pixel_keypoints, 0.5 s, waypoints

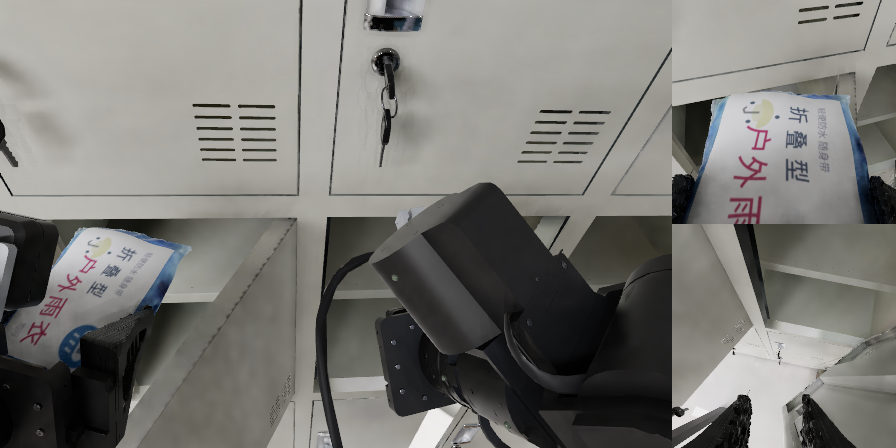R 65 98 408, -20 12 97, 96 -15 22, 27. L -167 57 309, 17 -37 91, 97 21 -9, 84. Camera 767, 7 -68 -73

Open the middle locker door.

R754787434625769444681747448 L239811533433627517296576519
